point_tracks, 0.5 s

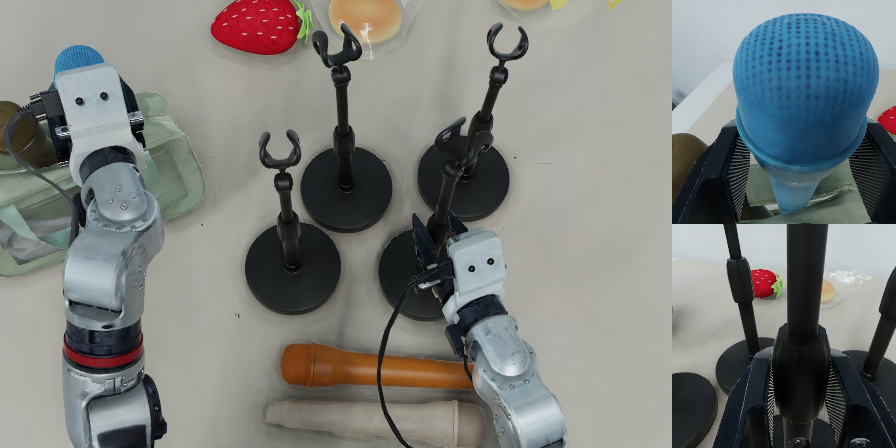R 99 -5 844, -36 -81 47, 93 -32 16, 24. L -238 -131 764, -34 -76 55, 94 -24 26, 48. Camera 903, 0 -38 -92
0: (481.1, 317.7, 0.788)
1: (411.0, 225.6, 0.841)
2: (449.8, 212.0, 0.847)
10: (108.6, 178.4, 0.698)
11: (120.8, 79.1, 0.773)
12: (47.9, 92.9, 0.755)

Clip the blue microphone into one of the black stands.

0: (462.1, 325.2, 0.791)
1: (422.7, 222.0, 0.847)
2: (441.2, 218.7, 0.849)
10: (118.0, 201.1, 0.612)
11: (96.2, 70.1, 0.657)
12: (65.5, 76.6, 0.651)
